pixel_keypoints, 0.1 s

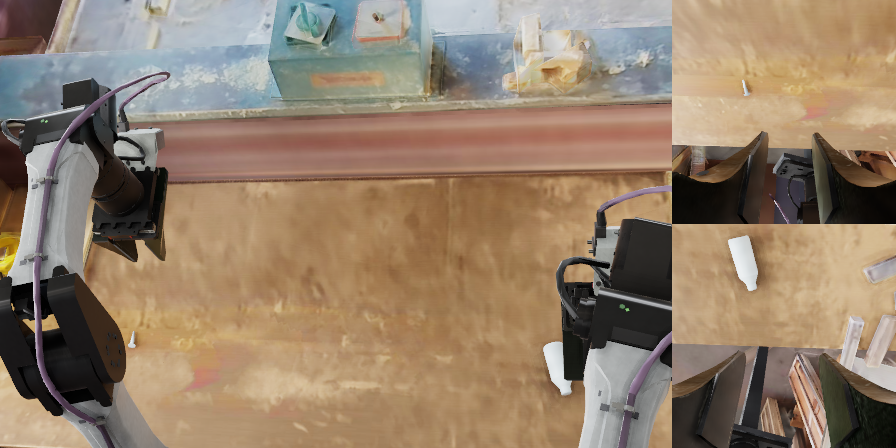R 304 153 940, 21 12 97, 98 -3 -21, 60. L -252 34 1140, 19 40 90, 98 -3 -20, 36. Camera 1089, -18 -51 -84

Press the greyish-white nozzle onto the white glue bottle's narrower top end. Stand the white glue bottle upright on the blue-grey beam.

R768708543720704536787697542 L264501531317563526281566523
